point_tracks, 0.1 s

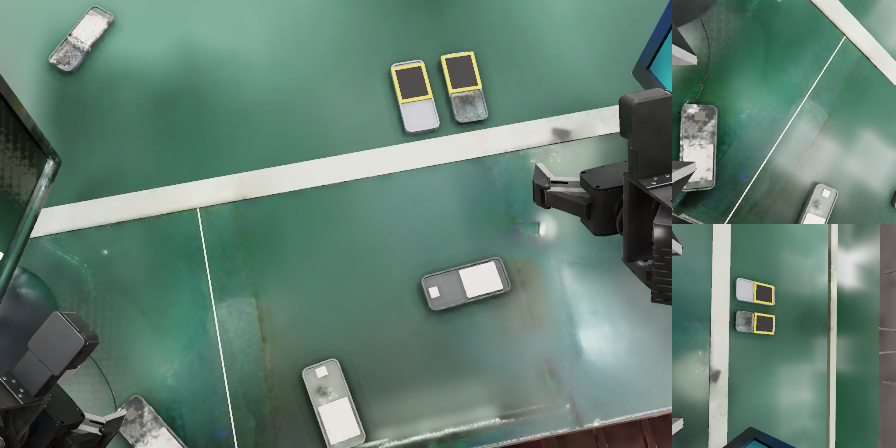R 272 -72 958, -16 -45 88, 98 -21 7, 106. L -271 193 966, 31 2 95, 72 65 -25, 70. Camera 1131, 0 -35 -94
0: (633.7, 206.4, 0.852)
1: (528.5, 170.5, 0.953)
2: (637.7, 147.5, 0.962)
10: (20.9, 418.6, 0.852)
11: (118.5, 426.6, 0.954)
12: (65.5, 369.8, 0.977)

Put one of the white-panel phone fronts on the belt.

0: (633.7, 206.4, 0.852)
1: (528.2, 170.6, 0.953)
2: (637.9, 147.6, 0.962)
10: (37.1, 410.3, 0.872)
11: (122.0, 435.7, 0.973)
12: (79.2, 371.9, 0.999)
